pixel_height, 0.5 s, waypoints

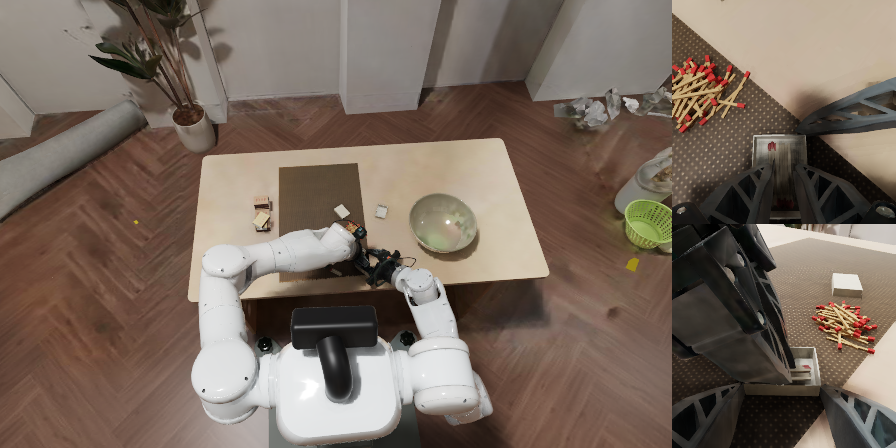R 80 1253 573, -63 47 61, 69 0 72, 49. L 64 1240 581, 31 90 31, 71 0 -70, 12. Camera 1262, 0 87 49, 100 1 0

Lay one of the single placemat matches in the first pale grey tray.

R362257009500500500498 L357252031500501500501
